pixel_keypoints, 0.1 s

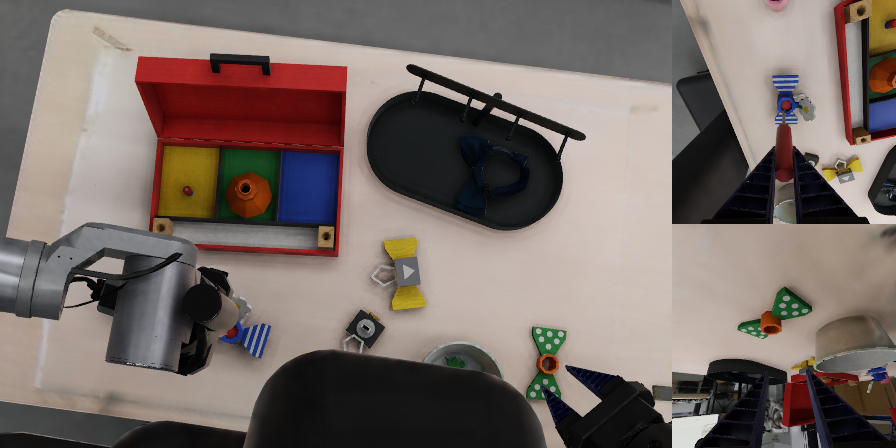R 298 211 1116, -38 -33 87, -79 61 -11, 41. L -151 128 1043, 2 19 98, 29 -94 18, 18. Camera 1222, 0 -18 -98

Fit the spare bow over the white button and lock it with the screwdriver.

R789808512747713511711759511 L363642500383642498377665502
